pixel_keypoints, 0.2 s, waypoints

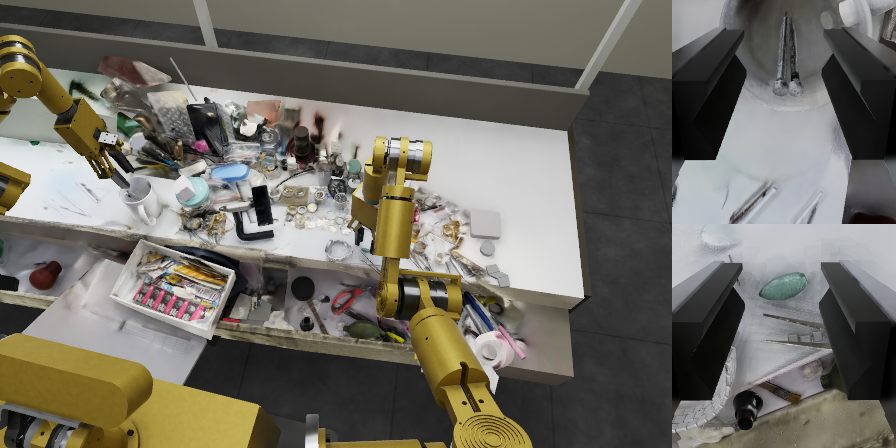R 78 53 1207, -1 49 87, 82 50 -28, 32. L -518 -118 1169, 15 50 85, -4 86 -50, 33. Camera 1099, 0 -50 -87

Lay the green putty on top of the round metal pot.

R534497503523525502538539504 L263382500289444498294414502
